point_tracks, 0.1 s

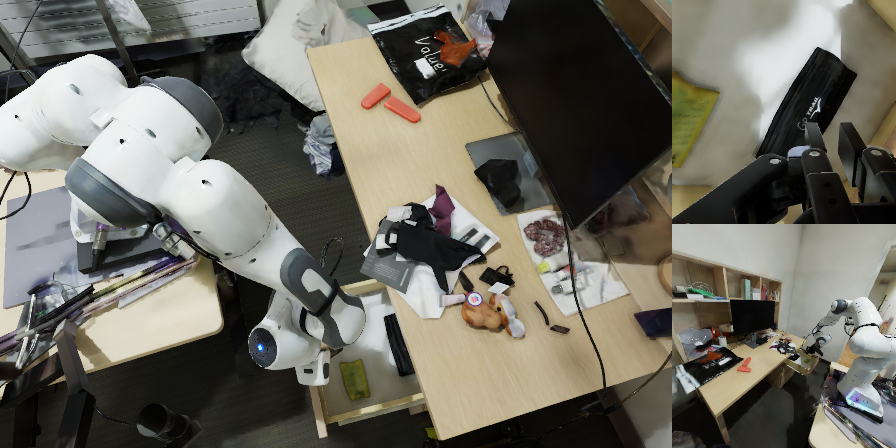R 42 270 1051, 50 15 86, 57 -80 -19, 16. Camera 1024, 0 -45 -89
0: (327.9, 338.5, 0.948)
1: (348.8, 339.9, 1.054)
2: (357.3, 329.0, 1.047)

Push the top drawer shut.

0: (305.9, 341.4, 0.919)
1: (324.2, 337.5, 1.032)
2: (327.7, 329.8, 1.031)
